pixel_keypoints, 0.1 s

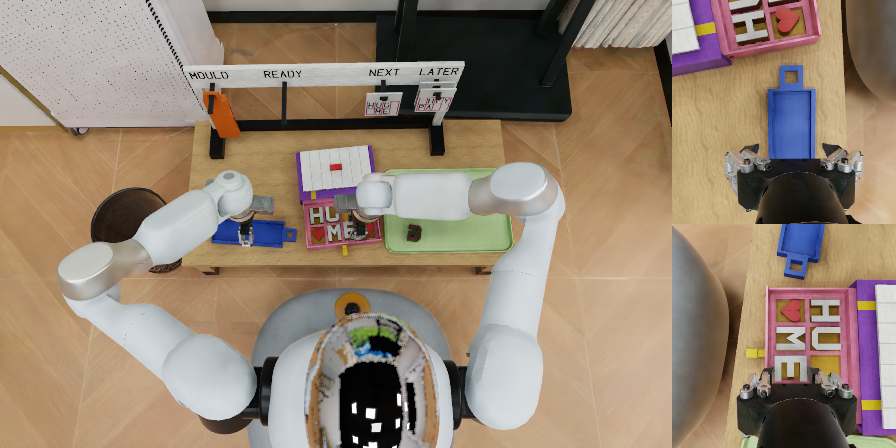R 43 16 1378, -18 29 94, -11 -96 27, 48. L -240 15 1386, 1 29 96, -7 95 -29, 95. Camera 1584, -1 -29 -96

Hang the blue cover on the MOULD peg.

R524490505517522506514495504 L411492510417541508422481510
